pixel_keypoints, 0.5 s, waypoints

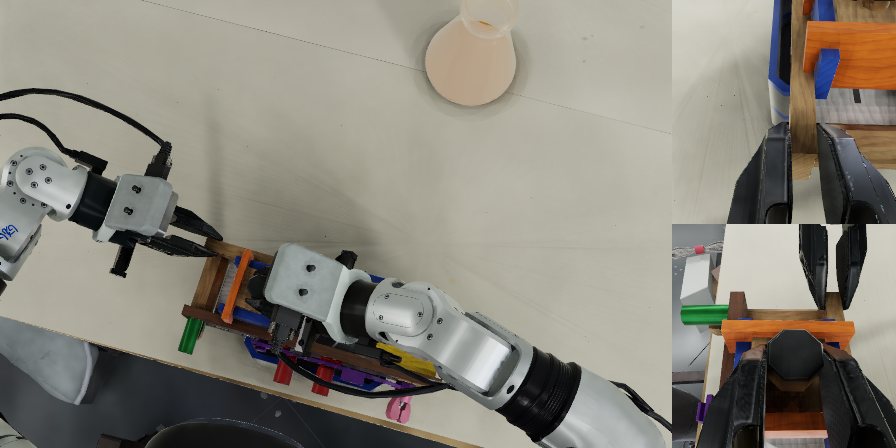R -68 59 785, -83 -12 55, 30 -92 24, 22. L -123 19 831, 83 37 42, -29 93 -25, 12. Camera 918, 0 -25 -97

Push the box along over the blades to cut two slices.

R642679490520656495526624488 L259460502371546504378517501
